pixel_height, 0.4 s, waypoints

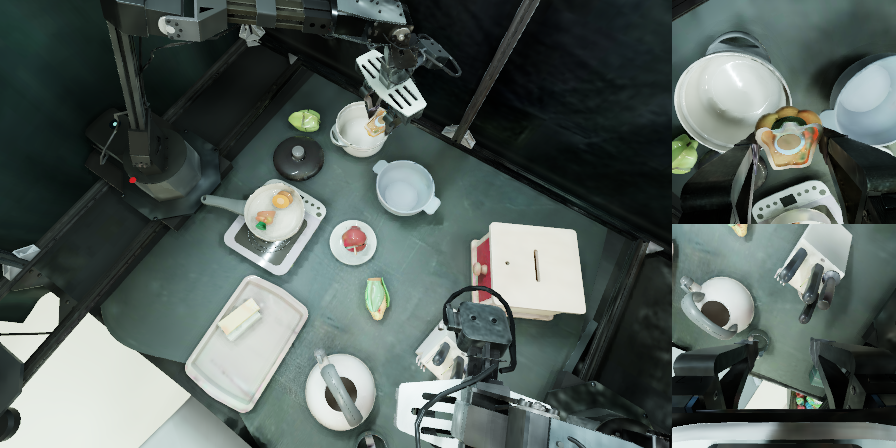R 134 503 -62, 1 100 0, 99 -1 -15, 47. L 90 607 437, 3 100 -2, 56 -4 -83, 41. Camera 730, 0 94 35, 100 0 0

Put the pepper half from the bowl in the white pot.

R445412226500500500499 L365112111502509502459
